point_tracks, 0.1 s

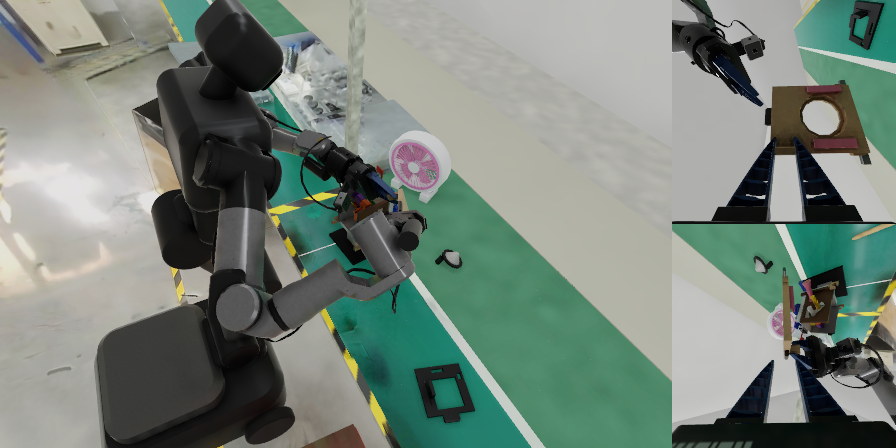R 149 -23 996, 25 -23 94, -95 11 28, 31. L 149 -68 1095, 63 52 -58, 30 52 80, 24. Camera 1081, 1 -69 -73
0: (393.3, 226.2, 0.883)
1: (410.7, 212.8, 0.988)
2: (389.1, 215.3, 1.003)
10: (362.8, 176.1, 1.164)
11: (395.4, 202.4, 1.113)
12: (392.2, 192.6, 1.078)

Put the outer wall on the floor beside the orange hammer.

0: (392.5, 224.8, 0.905)
1: (409.3, 211.7, 1.010)
2: (388.8, 213.9, 1.024)
10: (362.8, 176.1, 1.164)
11: (394.5, 199.8, 1.103)
12: (393.0, 195.3, 1.087)
